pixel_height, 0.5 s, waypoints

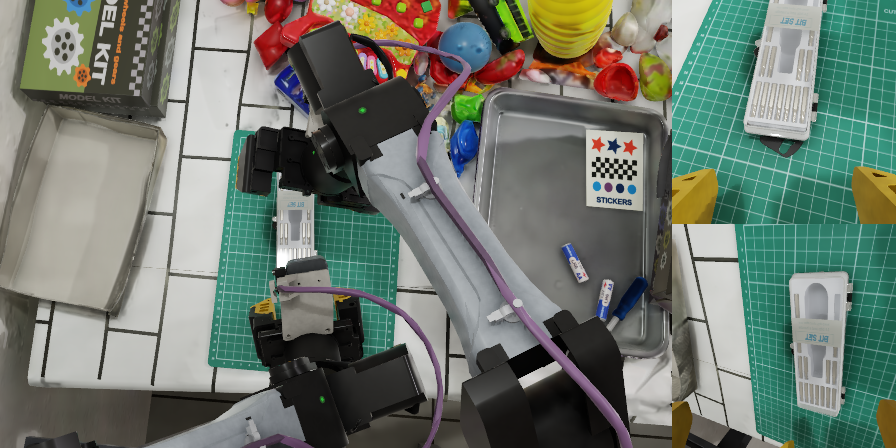R -41 734 204, -39 92 2, 92 39 -6, 93. L -37 797 85, -13 72 68, 99 2 17, 65. Camera 849, 0 98 22, 100 0 0

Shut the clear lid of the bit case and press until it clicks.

R319191150499498501501 L302302080501499499528
